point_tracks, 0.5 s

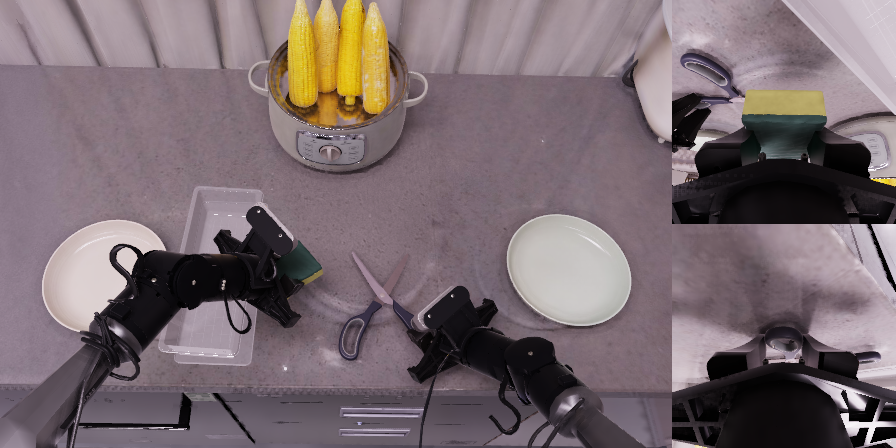R 138 161 874, -45 -7 89, -75 57 -33, 38. L -73 74 806, 47 6 88, -63 -67 38, 39. Camera 856, 1 -49 -87
0: (477.1, 348.6, 0.767)
1: (438.4, 316.2, 0.884)
2: (412.0, 339.9, 0.864)
10: (232.0, 277.6, 0.701)
11: (272.8, 261.2, 0.818)
12: (297.7, 290.5, 0.795)

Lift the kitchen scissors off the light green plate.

0: (478.1, 348.8, 0.768)
1: (430.9, 324.7, 0.879)
2: (421.9, 332.9, 0.872)
10: (255.3, 274.9, 0.713)
11: (293.4, 263.0, 0.829)
12: (314.5, 289.6, 0.808)
